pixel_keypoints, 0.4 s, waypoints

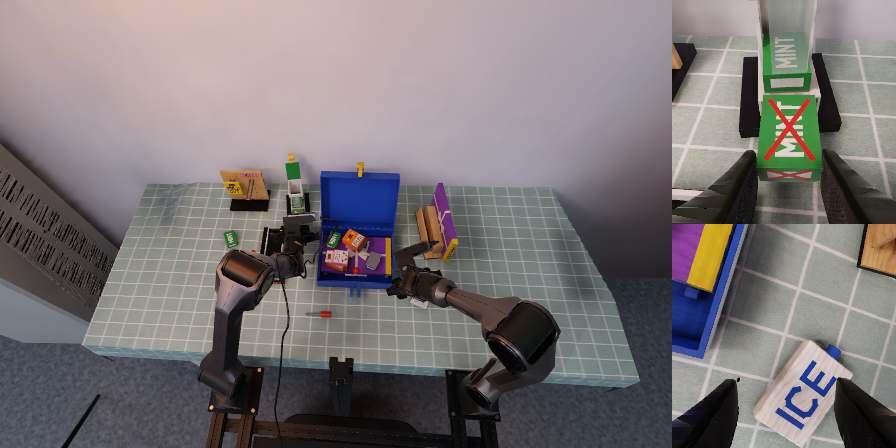R 210 163 1036, 17 18 97, 93 -35 -10, 50. L -121 1 1175, -1 -49 87, 100 -4 -1, 32. Camera 1053, -2 -50 -86

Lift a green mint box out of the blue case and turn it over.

R568575500560593495576568504 L458531499468499499455500499
